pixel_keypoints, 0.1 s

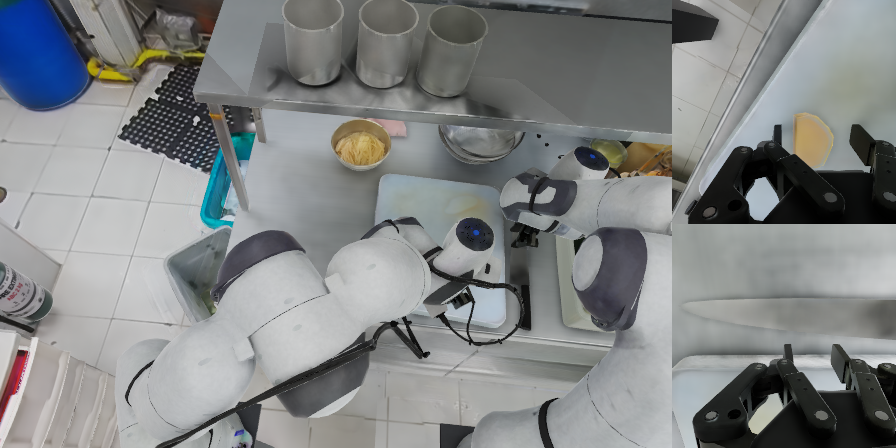R 469 33 1166, -7 47 88, -15 87 -47, 42. L 261 157 1098, 5 42 91, -43 -81 40, 68. Camera 1083, 2 -48 -88

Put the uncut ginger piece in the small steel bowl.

R700485500677501502679536498 L620568507600568507622618503
